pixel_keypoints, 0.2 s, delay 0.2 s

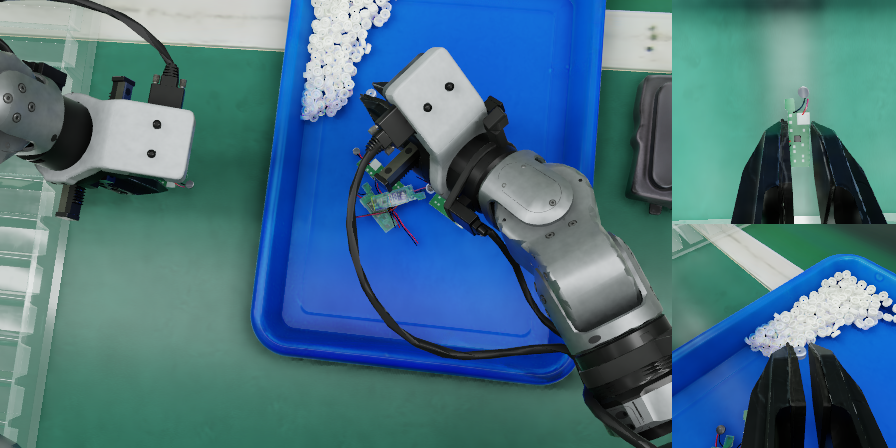R 32 -96 679, -61 -53 60, 71 -69 11, 7. L -138 -38 695, 45 21 87, -15 98 -16, 12. Camera 711, -8 -17 -98

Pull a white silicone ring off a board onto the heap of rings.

R567404540484306558505283555 L222381552324462546329427543
